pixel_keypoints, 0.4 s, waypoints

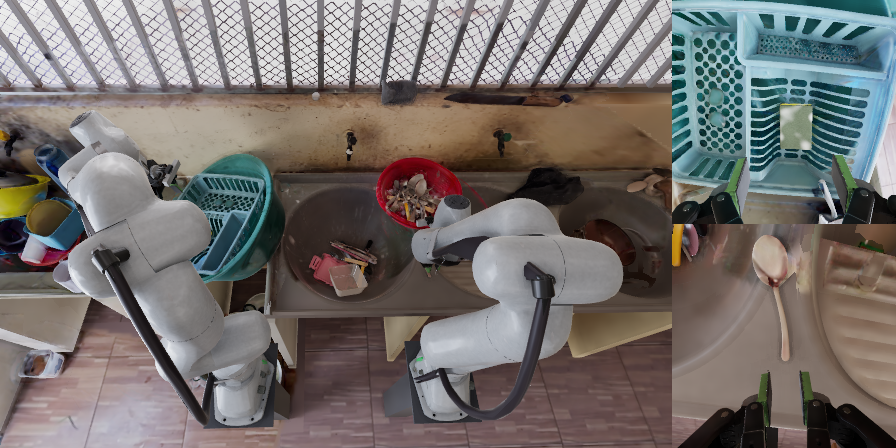R 334 148 1254, 2 61 79, 97 -21 14, 28. L -508 -70 1144, 32 54 78, -15 84 -52, 76. Camera 1217, 2 -51 -86

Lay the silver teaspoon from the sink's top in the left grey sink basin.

R604535496591565497601561496 L313431500335484502346450498
